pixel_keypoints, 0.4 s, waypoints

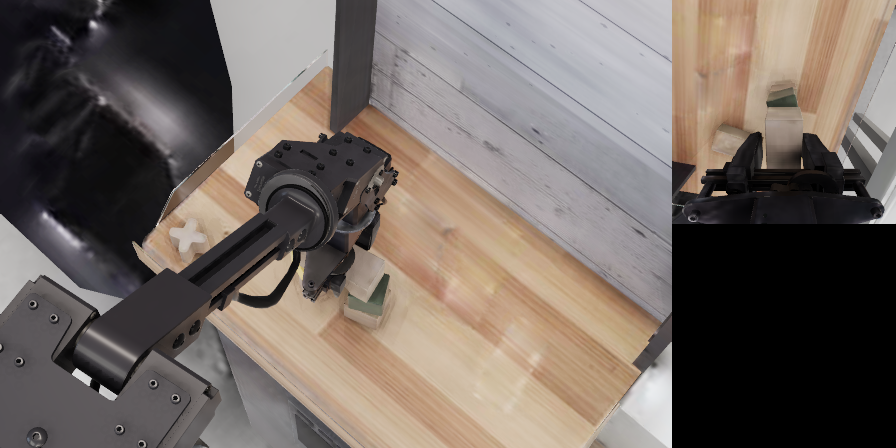R 6 27 858, 1 40 92, -51 79 -34, 37. Camera 877, 0 -40 -92

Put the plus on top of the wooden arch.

R489419469508478474477576471
